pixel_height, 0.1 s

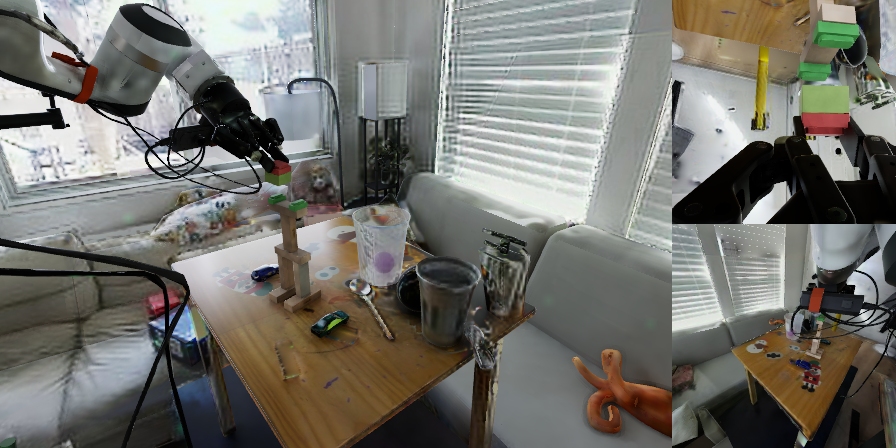R -108 145 624, 64 63 -45, 58 1 82, 31. Camera 416, -1 39 92, 100 4 0

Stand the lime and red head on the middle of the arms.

R282167262496507495469
